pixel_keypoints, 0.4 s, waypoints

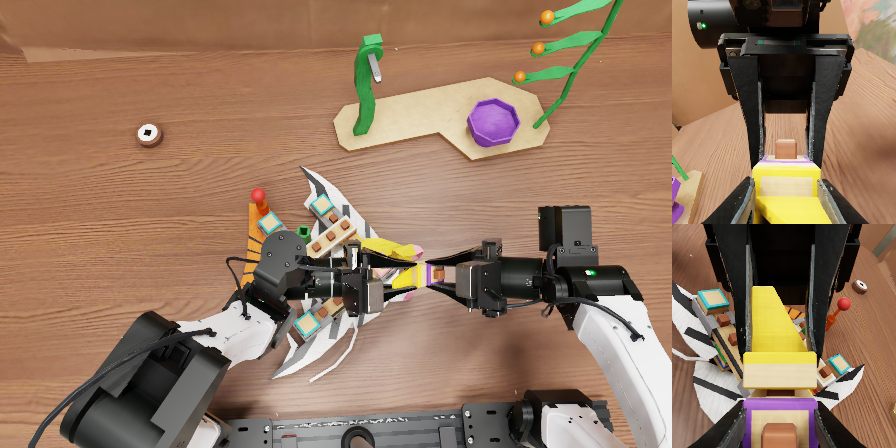R 143 72 726, -91 -1 42, -2 -100 -8, 31. L 102 74 715, 100 -2 7, 2 100 8, 30. Camera 888, 0 -34 -94

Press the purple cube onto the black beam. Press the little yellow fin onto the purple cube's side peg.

R682583488593589477593568480 L490582508571587511571567516
